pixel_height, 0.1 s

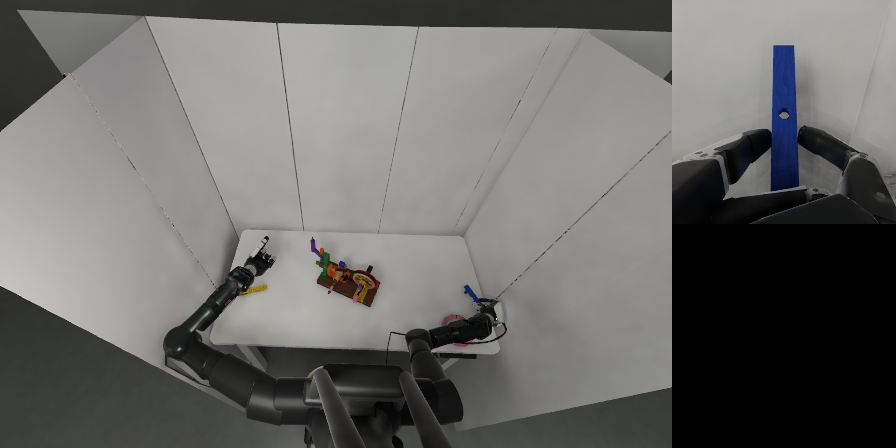R 639 1162 527, -26 71 65, 94 3 34, 18, tips -7 130 175, -5 169 176, -9 119 109, -35 125 113, -59 129 105. L -263 898 667, 42 -41 81, -21 82 53, 28, tips 8 124 181, 8 176 179, 12 121 112, 39 124 115, 64 129 106. Camera 1200, 1 77 64, 100 -1 0

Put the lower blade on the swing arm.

R478298073502497497482t500500500m500500500r500500500 L267239302500500500505t500501500i500500500
